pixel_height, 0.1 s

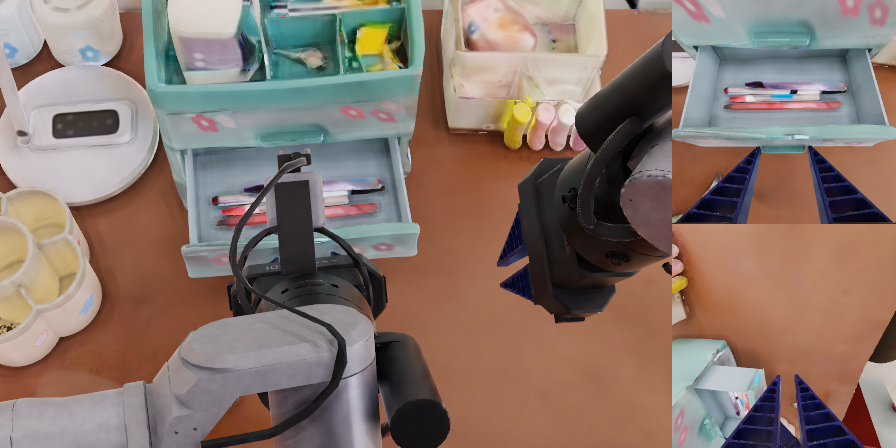R 146 714 302, -19 97 15, 10 17 -98, 17. L -27 748 327, -7 71 70, 99 -1 11, 49. Camera 859, 0 90 44, 100 0 0

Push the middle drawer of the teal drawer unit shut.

R510272145500500500499 L299225104511500502526
